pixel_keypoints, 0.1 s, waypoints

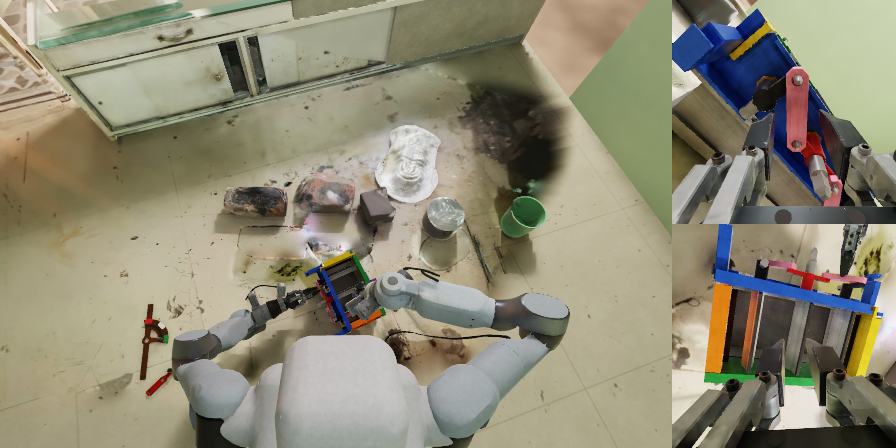R 66 249 1248, -28 24 93, -61 -80 2, 19. L -74 248 1398, 91 -38 18, 25 16 -95, 35. Camera 1509, 2 -41 -91

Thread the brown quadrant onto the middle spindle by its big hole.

R532607500524619500515601500 L448620498480605494476595502
